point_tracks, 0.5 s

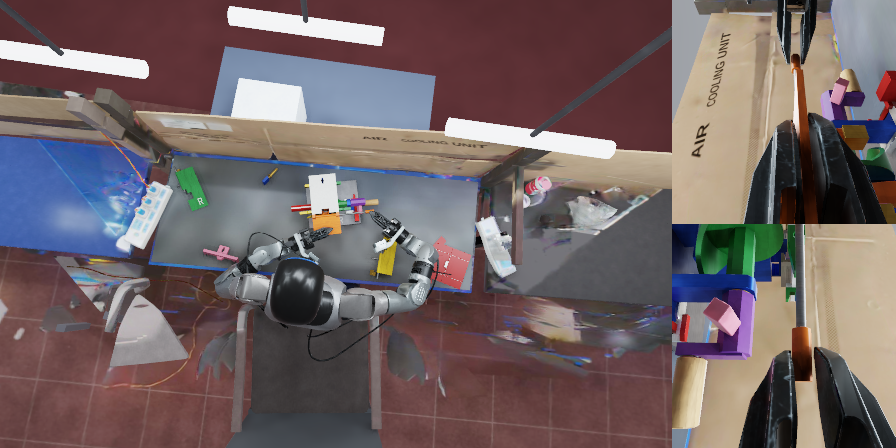R 115 -33 1169, -78 -62 8, 1 -14 -99, 10. L -19 20 1156, 93 -36 6, -1 15 99, 4. Camera 1270, 0 -15 -99
0: (402.1, 236.9, 1.160)
1: (371.5, 214.4, 1.184)
2: (372.5, 212.8, 1.154)
10: (294.2, 244.1, 1.149)
11: (330.0, 230.8, 1.168)
12: (329.9, 229.7, 1.145)

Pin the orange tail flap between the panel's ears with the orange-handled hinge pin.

0: (399.9, 237.3, 1.159)
1: (369.6, 214.4, 1.178)
2: (370.2, 213.4, 1.158)
10: (294.2, 243.9, 1.149)
11: (330.0, 230.6, 1.166)
12: (329.9, 229.8, 1.147)
